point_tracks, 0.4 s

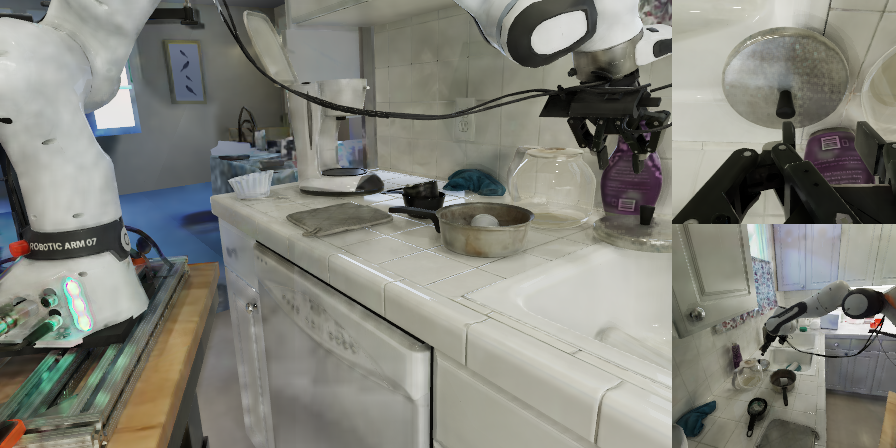R 467 -98 744, 42 76 50, -59 -20 79, 49. Camera 274, -5 -96 -28
0: (612.6, 98.7, 0.684)
1: (644.6, 166.3, 0.717)
2: (598.9, 162.3, 0.771)

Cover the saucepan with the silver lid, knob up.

0: (630.7, 103.5, 0.685)
1: (662.3, 172.1, 0.714)
2: (616.0, 167.2, 0.771)
